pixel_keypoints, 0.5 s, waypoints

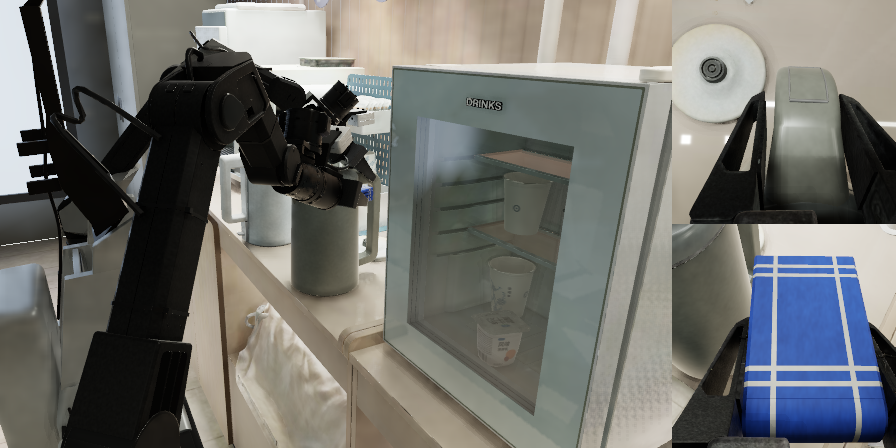R 21 -43 914, 47 14 87, 86 18 -48, 52. L 63 -102 1105, 61 55 56, 50 28 -82, 35. Camera 494, 1 -94 -33

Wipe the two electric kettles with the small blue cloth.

R481440527508458512523463534 L494388501528448514523445488
